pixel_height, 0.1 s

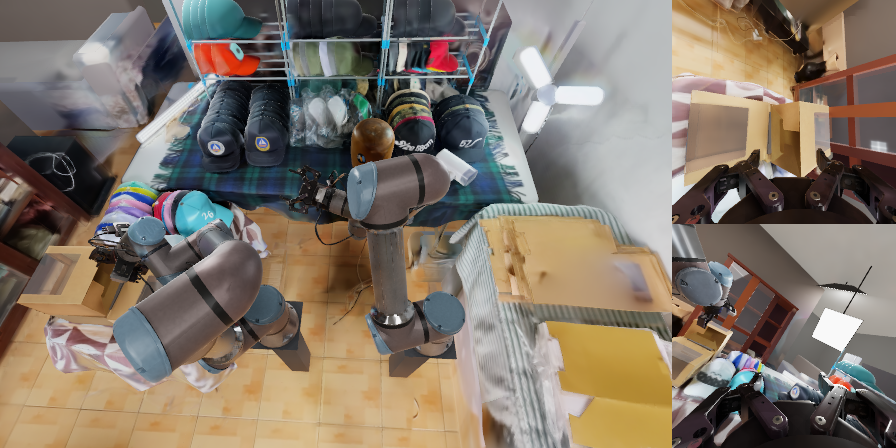R -190 820 674, -92 -4 39, 35 -51 79, 88. L -707 903 416, -71 71 -1, -71 -71 4, 88. Camera 1073, -2 85 53, 100 3 0

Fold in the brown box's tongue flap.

done
